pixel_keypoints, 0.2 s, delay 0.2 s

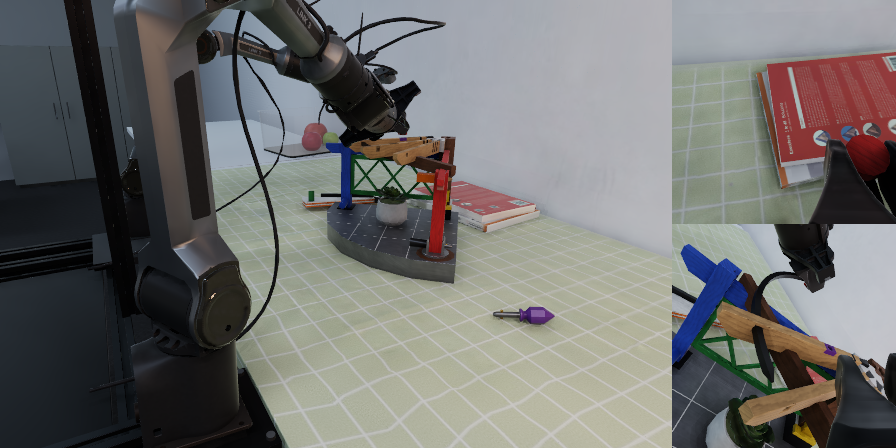R 84 -180 770, 25 -12 96, 79 -55 -27, 18. L 148 -221 1025, 80 42 44, 31 33 -89, 20. Camera 337, 0 -94 -34

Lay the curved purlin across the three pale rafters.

R537331500540354500558334500 L522315494565359501558356495
